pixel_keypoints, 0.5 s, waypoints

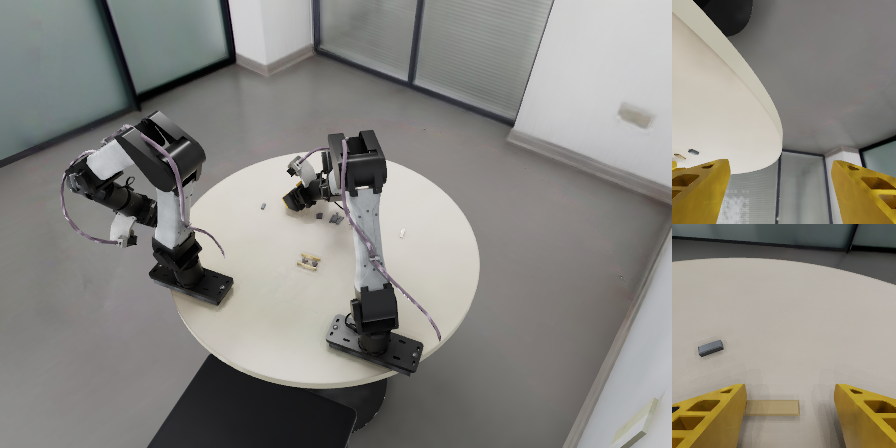R -122 -91 1307, -73 0 68, 54 -60 59, 57. L -464 -19 1164, 21 29 93, -93 -24 29, 68. Camera 877, 0 -71 -70

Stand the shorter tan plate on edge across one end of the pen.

R487456500450471501464450498 L289465500304482501334496499
